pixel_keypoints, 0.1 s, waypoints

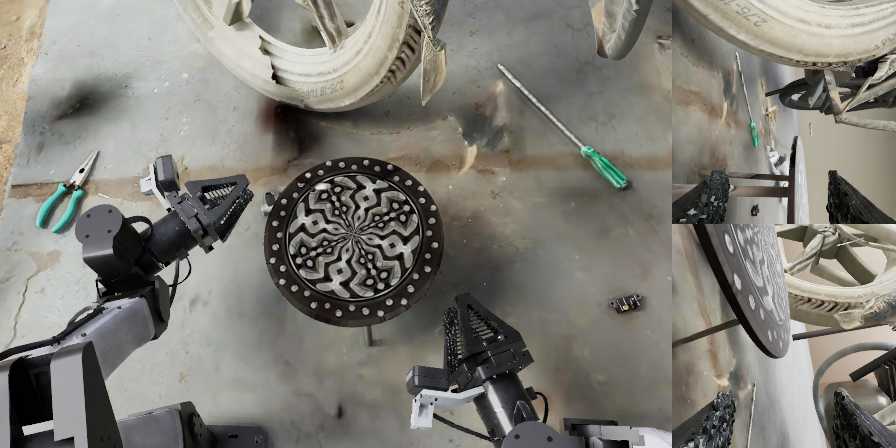R 147 104 668, -33 -83 45, 11 -50 -86, 49. L -130 -47 771, 78 -57 23, 5 -31 -95, 50. Camera 854, -8 -39 -92

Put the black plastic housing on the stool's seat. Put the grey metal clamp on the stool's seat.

R716774497670653524709610540 L341479532419410576400429569
